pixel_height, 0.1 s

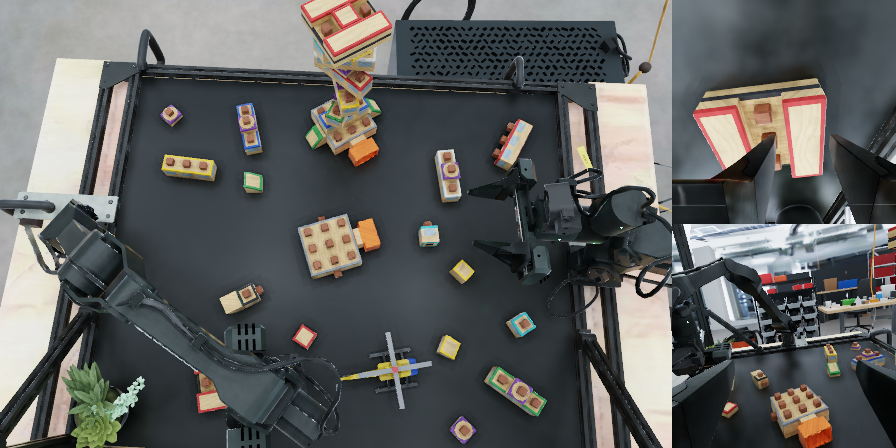R 211 750 229, -99 -10 4, 2 15 99, 80. L -158 895 -23, -28 96 -8, 9 -6 -99, 35. Camera 959, 0 96 28, 100 0 0

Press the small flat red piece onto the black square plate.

R478218209500500500500 L256381055495517488499
